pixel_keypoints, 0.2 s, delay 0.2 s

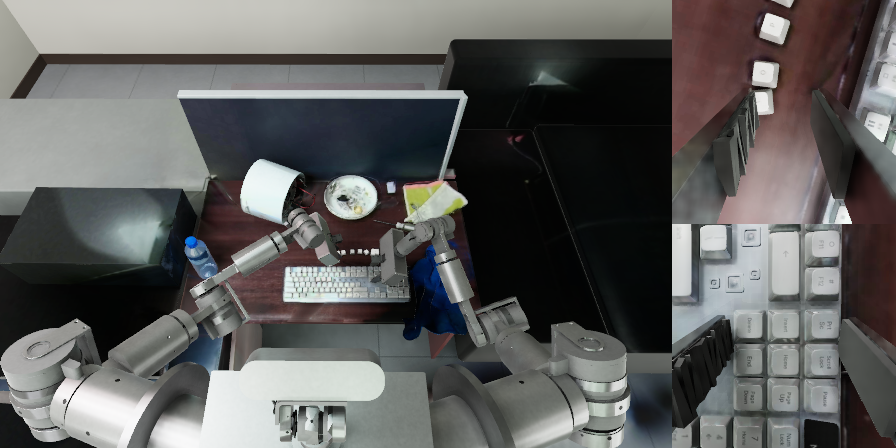R 133 167 1383, -40 49 77, 1 -84 54, 55. L 3 100 1415, 39 40 83, 29 80 -52, 28. Camera 1289, 0 -54 -84

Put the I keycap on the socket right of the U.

R556550500538585502538559498 L489518508505542511501529507
